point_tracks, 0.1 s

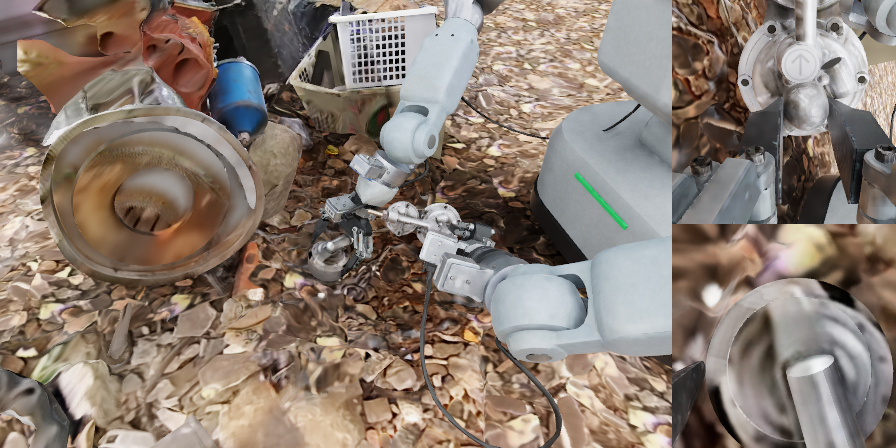R -20 72 1124, -52 77 37, -59 -63 51, 100. L 176 15 882, -13 -27 95, 28 -93 -23, 21. Camera 792, 0 -78 -63
0: (358.1, 213.1, 1.080)
1: (344.1, 280.1, 1.093)
2: (309.4, 240.3, 1.154)
10: (476.0, 258.9, 0.767)
11: (452.1, 221.6, 0.877)
12: (443.6, 245.8, 0.887)

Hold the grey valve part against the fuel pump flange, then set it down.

0: (357.9, 214.1, 1.079)
1: (344.3, 281.4, 1.092)
2: (309.2, 241.3, 1.154)
10: (476.0, 258.8, 0.767)
11: (449.9, 227.9, 0.880)
12: (445.8, 239.7, 0.884)
